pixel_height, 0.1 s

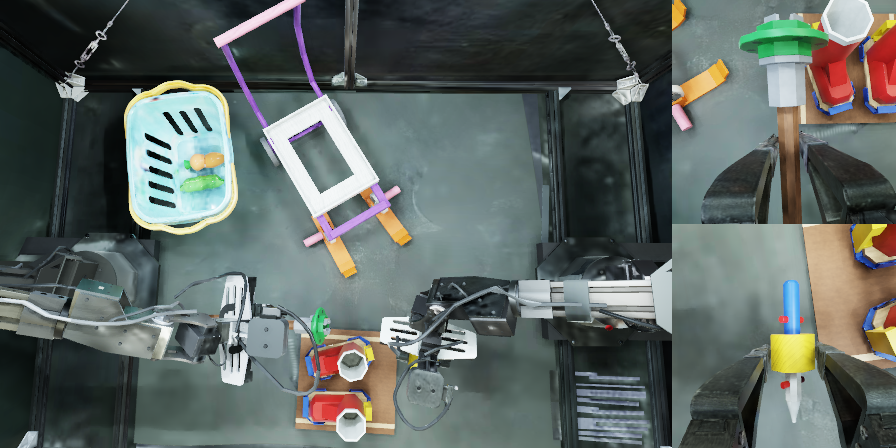R 136 785 -129, -2 84 -54, -98 9 17, 32. L -102 695 -60, 60 80 -1, -2 0 -100, 12. Camera 866, -1 99 15, 100 1 0

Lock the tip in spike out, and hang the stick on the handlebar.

R414358122497520496468 L279324171500500500488
